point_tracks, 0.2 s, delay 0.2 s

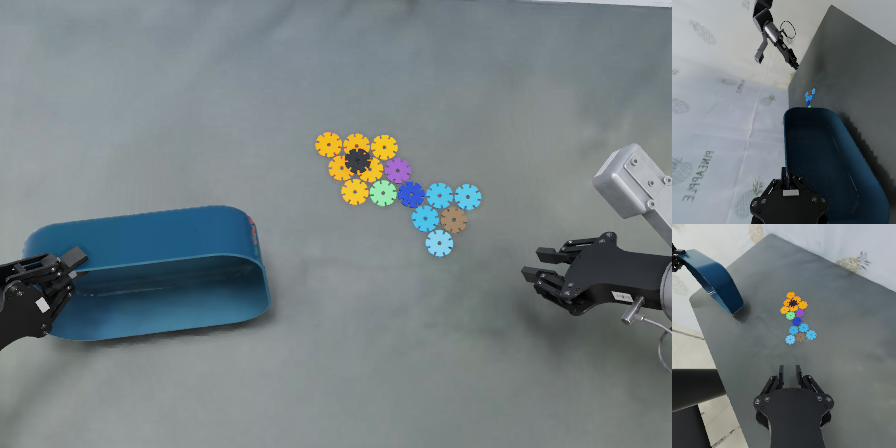R 208 42 749, -60 -7 80, 64 -64 43, 21. L -234 35 675, 70 -59 40, 2 58 82, 2. Camera 848, 2 -26 -96
0: (654.9, 281.7, 0.654)
1: (532.1, 279.4, 0.741)
2: (553.2, 252.8, 0.758)
10: (-41.7, 348.9, 0.627)
11: (82.1, 269.0, 0.684)
12: (74.7, 255.7, 0.666)

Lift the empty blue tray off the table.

0: (654.8, 281.9, 0.654)
1: (532.2, 279.2, 0.741)
2: (552.9, 253.2, 0.758)
10: (19.1, 392.8, 0.631)
11: (137.7, 307.0, 0.678)
12: (132.4, 299.0, 0.660)
